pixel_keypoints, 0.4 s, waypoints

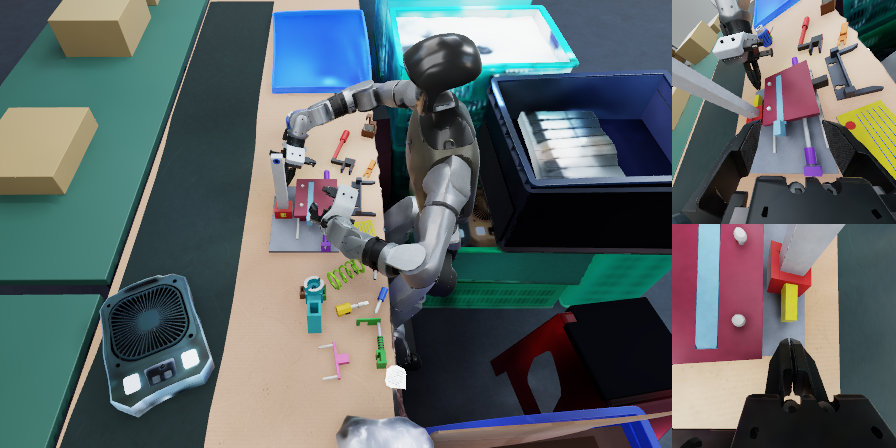R -136 -114 1241, -25 92 31, -95 -18 -24, 0. L -20 -33 1095, -21 -31 93, 89 32 31, 68. Camera 948, 0 -61 -79

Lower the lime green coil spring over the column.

R461376500455440500448438500 L499510458512533457480499482
